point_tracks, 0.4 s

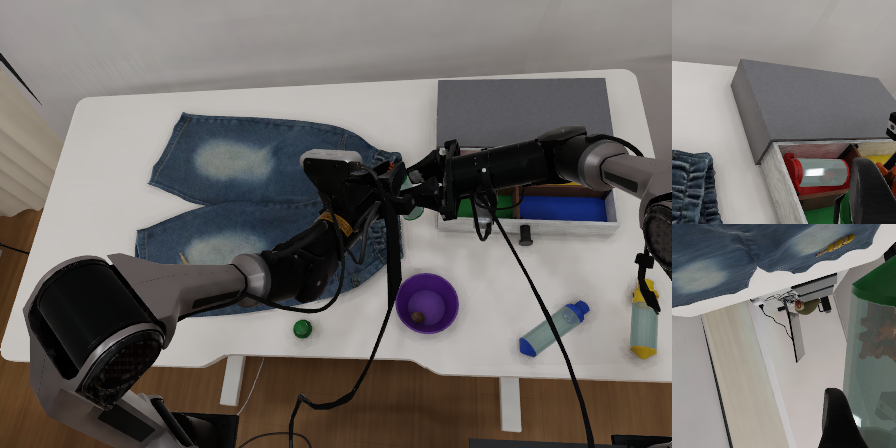R 103 -54 753, -88 16 45, -18 75 -63, 35. L 81 -77 727, 57 -61 55, 75 13 -65, 19. Camera 856, -14 -41 -90
0: (485.7, 171.5, 0.699)
1: (406.4, 175.5, 0.770)
2: (402.8, 201.5, 0.736)
10: (345.0, 220.7, 0.661)
11: (403.1, 171.6, 0.714)
12: (380.8, 170.0, 0.740)

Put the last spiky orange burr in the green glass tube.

0: (485.7, 171.6, 0.699)
1: (405.4, 183.5, 0.760)
2: (404.1, 193.0, 0.747)
10: (345.2, 221.0, 0.661)
11: (406.1, 171.7, 0.712)
12: (377.0, 169.9, 0.744)
